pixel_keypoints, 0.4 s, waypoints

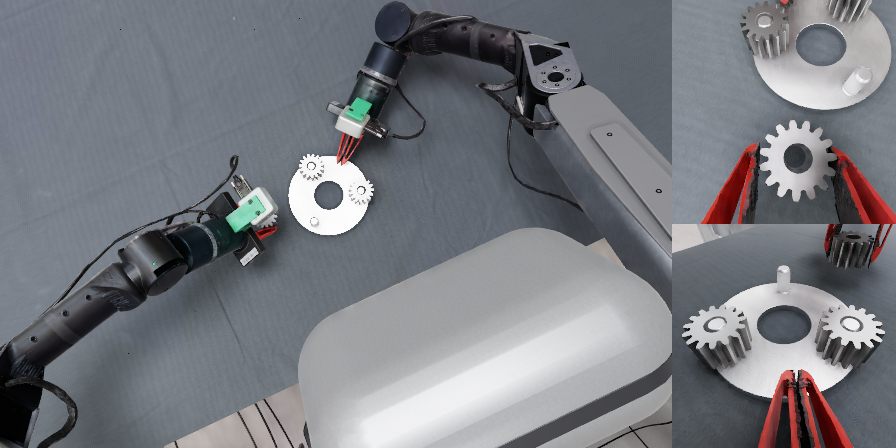R 12 -112 906, -41 86 32, -90 -44 4, 0. L -118 -10 870, 51 -27 82, 57 82 -9, 42. Camera 900, 0 -13 -99

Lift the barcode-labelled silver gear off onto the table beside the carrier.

R537308504513409505503401505 L383527533440515529424480528
